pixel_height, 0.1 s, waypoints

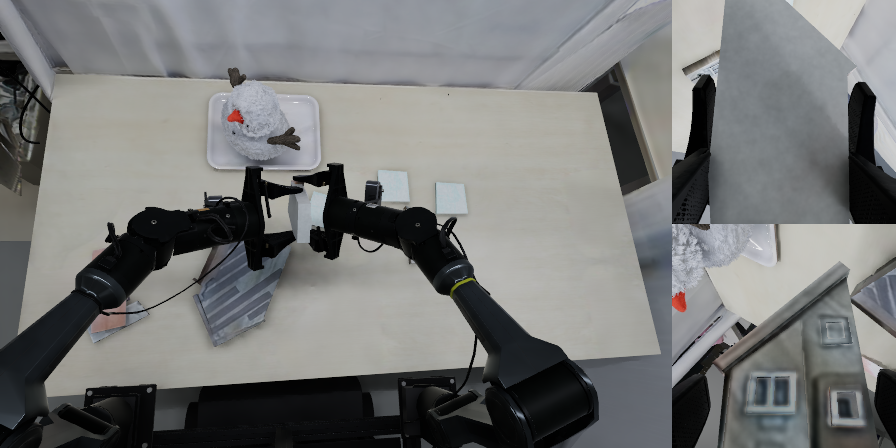R 26 663 210, -74 57 35, 2 54 -84, 88. L 8 627 184, 82 47 32, -2 -54 84, 71. Camera 871, 12 96 26, 99 -13 0

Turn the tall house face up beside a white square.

R302205206500499500492 L292213244500500500459
